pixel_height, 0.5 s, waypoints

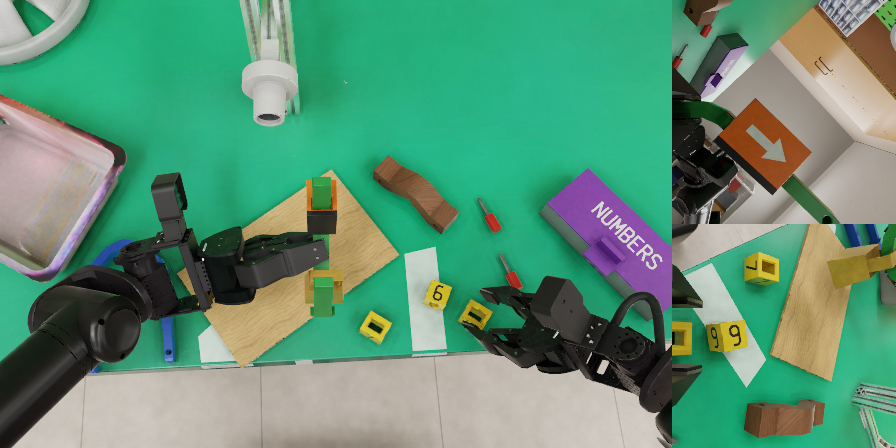R 197 925 194, -66 63 41, 53 1 85, 46. L -24 817 253, 97 -13 19, 4 -72 -69, 12. Camera 978, 0 94 33, 100 0 0

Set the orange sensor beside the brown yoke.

R478246184500462501516 L317248161500500500488
